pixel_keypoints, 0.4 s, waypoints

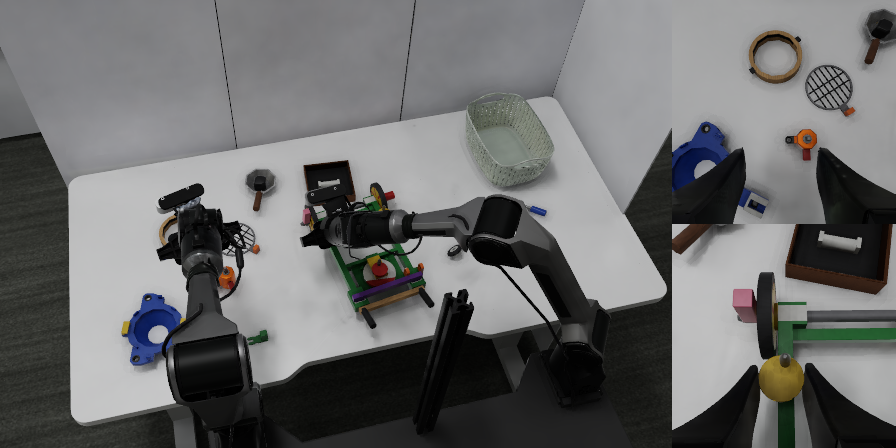R -17 13 1418, -24 2 97, 92 -30 24, 28. L -245 37 1242, -20 14 97, 91 -34 24, 46. Camera 1231, 0 -58 -81

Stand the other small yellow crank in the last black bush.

R508515501479524500508509503 L365518500382521501344542500
